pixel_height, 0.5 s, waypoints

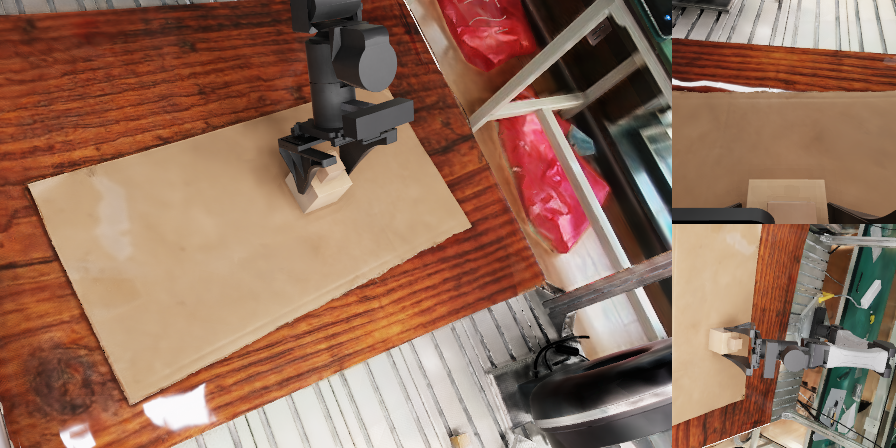R 280 702 423, 39 67 -63, -85 0 -53, 74. Camera 753, 36 83 42, 92 -39 0

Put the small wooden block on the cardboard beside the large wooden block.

R328164085502500501499
